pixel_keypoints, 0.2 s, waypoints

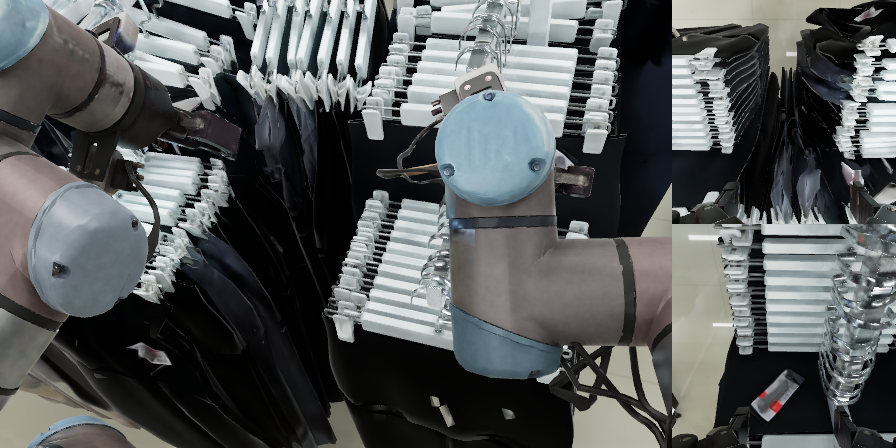R 204 -51 715, 33 -1 94, -93 -17 33, 70. L -155 -90 735, 32 16 94, -92 -17 34, 88. Camera 1860, -17 -60 -78

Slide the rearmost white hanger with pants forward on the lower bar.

R613411580667427570595412565
